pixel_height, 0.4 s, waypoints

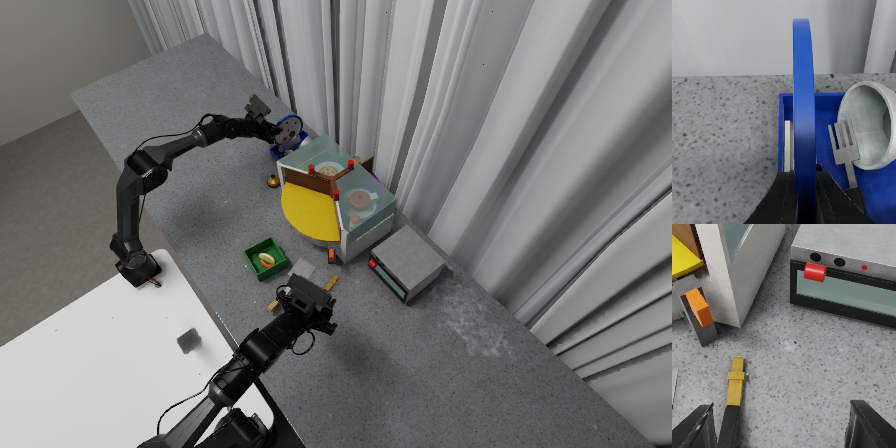R -33 858 347, 44 59 68, 84 1 -55, 49. L -201 956 985, 62 59 52, 63 1 -77, 7. Camera 1065, 0 84 54, 100 0 0

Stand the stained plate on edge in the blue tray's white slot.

R321298207500499500501 L277132100500500500493
